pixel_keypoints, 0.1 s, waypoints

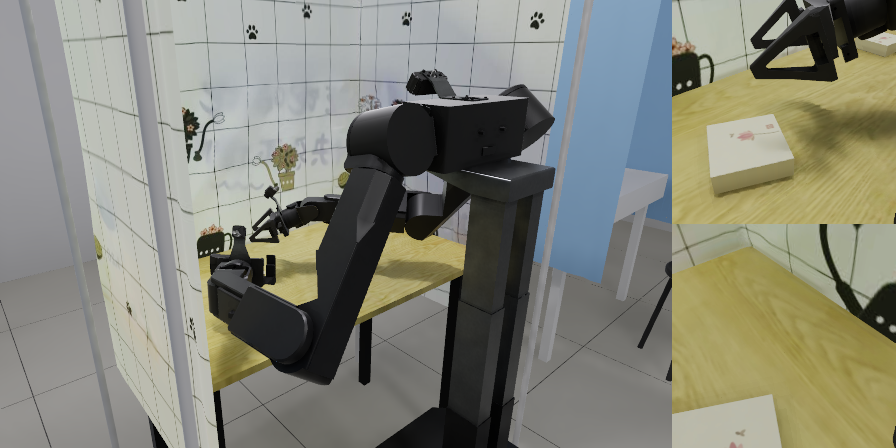R -227 24 1332, -92 39 3, -9 -29 95, 99. L -207 92 1125, 3 -17 98, 100 2 -3, 99. Camera 598, 0 -94 -34

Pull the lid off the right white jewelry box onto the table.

R476477533433502547444487550 L403577500438558501389557500
